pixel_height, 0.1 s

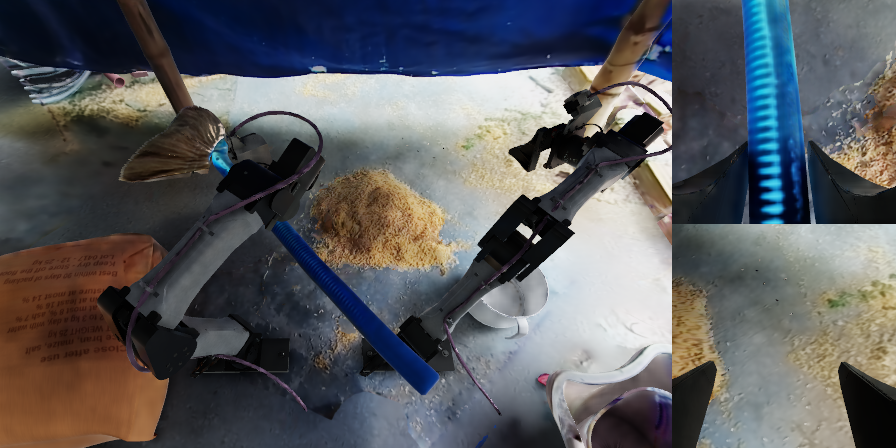R 455 588 590, -43 28 86, 90 1 44, 87. L -153 600 423, -43 63 64, 84 3 54, 39. Camera 867, 1 85 53, 100 -1 0

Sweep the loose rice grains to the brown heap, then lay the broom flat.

R529144279500500500500 L272198259500509509461
